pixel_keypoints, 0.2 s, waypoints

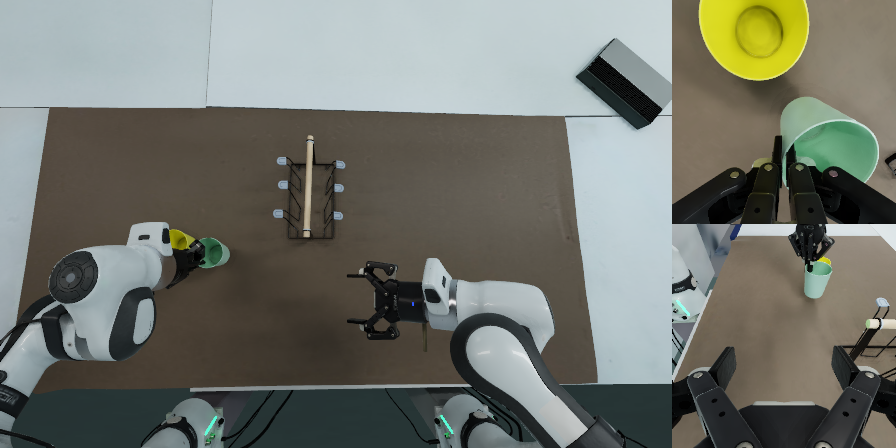R 26 155 627, -88 6 47, 1 -99 14, 88. L -344 97 751, 5 7 100, 66 -75 2, 6. Camera 876, 3 -14 -99

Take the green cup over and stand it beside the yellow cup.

R568615500512647501512573499 L335557515364549513359558513
